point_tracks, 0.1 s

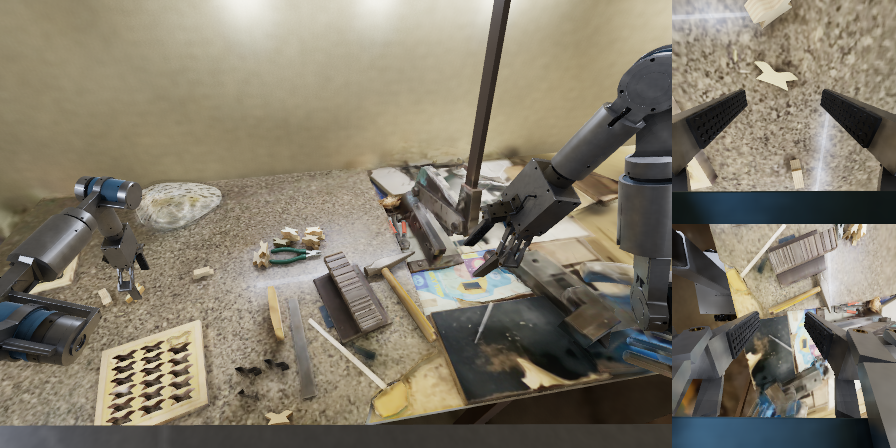R 266 64 612, -19 59 79, -1 -80 60, 59. L -558 173 922, -12 69 72, -18 -73 66, 91. Base. Camera 806, 0 -71 -71
0: (514.4, 219.8, 0.518)
1: (481.0, 276.0, 0.588)
2: (470.0, 240.3, 0.636)
10: (128.1, 258.7, 0.836)
11: (146.4, 268.3, 0.958)
12: (138.0, 301.1, 0.885)
base: (0.000, 0.000, 0.000)

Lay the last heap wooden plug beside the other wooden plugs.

0: (514.4, 219.7, 0.518)
1: (481.1, 276.2, 0.588)
2: (469.9, 240.2, 0.636)
10: (160.9, 251.1, 0.857)
11: (174.5, 259.2, 0.982)
12: (174.5, 291.1, 0.915)
base: (0.000, 0.000, 0.001)
